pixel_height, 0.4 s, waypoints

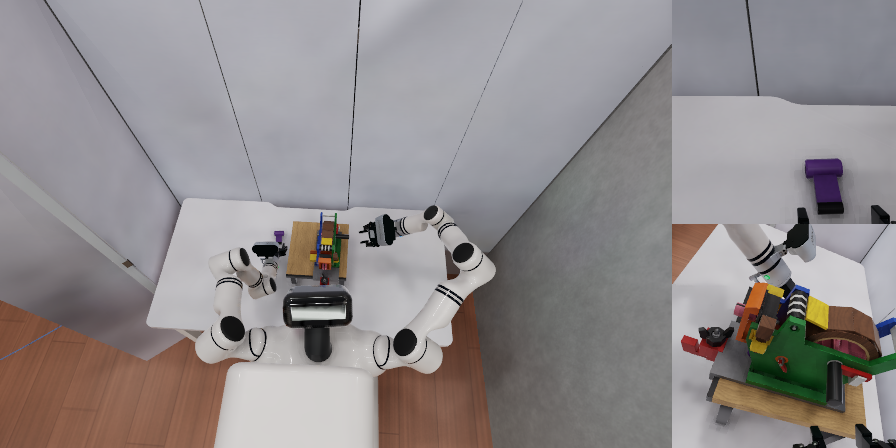R 106 1196 607, -61 77 19, -12 -33 94, 30. L -246 1414 671, -3 63 78, 100 1 3, 53. Camera 1465, 0 88 48, 100 0 0

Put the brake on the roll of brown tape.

R364237269500500500499 L278239019501501500493
